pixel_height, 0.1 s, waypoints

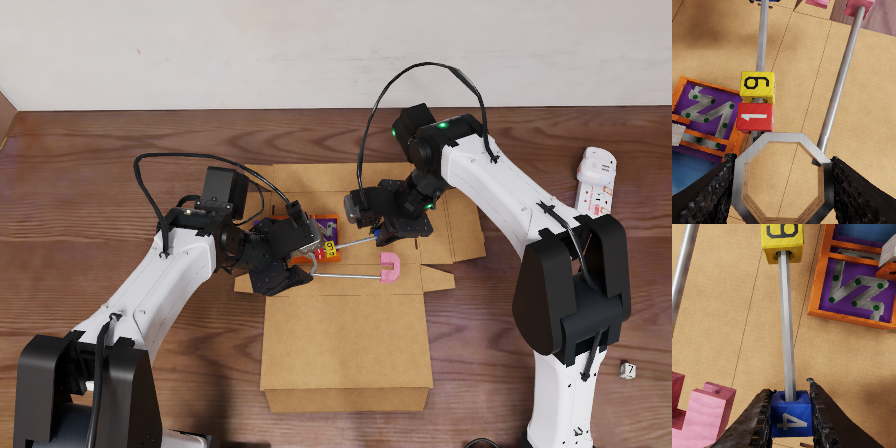R 68 700 376, -43 90 -12, -26 1 96, 20. L -66 695 320, 60 78 17, 30 -2 -96, 52. Camera 818, -1 87 50, 100 1 0

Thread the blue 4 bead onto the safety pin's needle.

R375236123501501500480 L301264123500500500459
